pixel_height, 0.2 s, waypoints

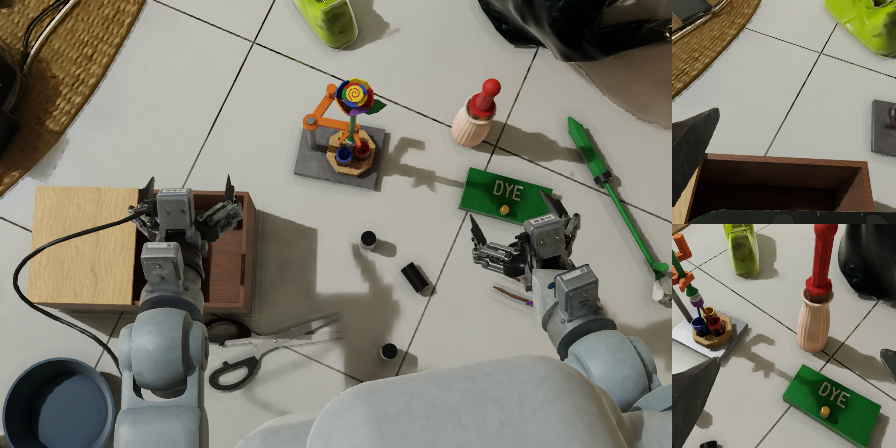R 230 1205 233, -26 58 78, 95 -1 32, 101. L -198 1211 271, -1 58 82, 100 -2 3, 101. Camera 1435, 0 99 17, 100 0 0

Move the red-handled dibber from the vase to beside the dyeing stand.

R506196227500500500460
